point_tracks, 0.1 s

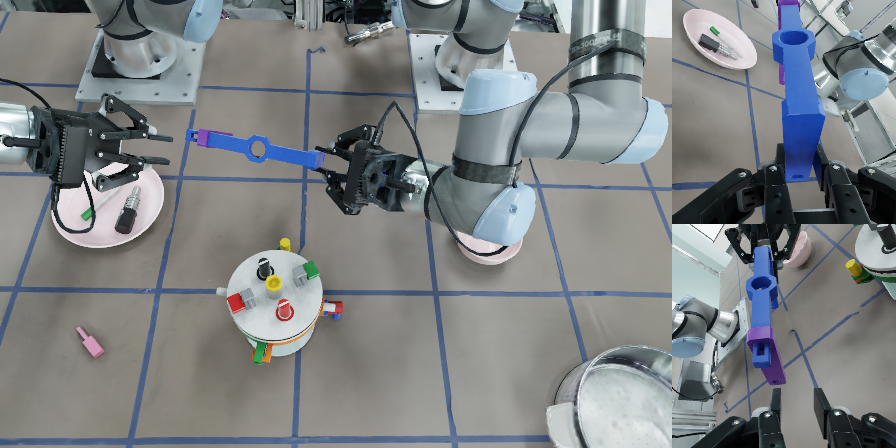R -261 -112 725, 73 0 69, -24 94 25, 31. L -21 -100 755, -72 -28 63, 22 -96 -18, 27. Camera 801, 5 -50 -86
0: (73.2, 140.2, 0.643)
1: (163.9, 132.6, 0.719)
2: (159.0, 166.0, 0.732)
10: (382.6, 177.0, 0.680)
11: (325.4, 145.1, 0.751)
12: (319.1, 174.5, 0.760)

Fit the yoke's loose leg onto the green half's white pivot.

0: (85.8, 114.4, 0.657)
1: (178.5, 114.3, 0.717)
2: (173.3, 148.5, 0.725)
10: (382.6, 177.0, 0.680)
11: (323.6, 153.5, 0.754)
12: (320.8, 166.3, 0.757)
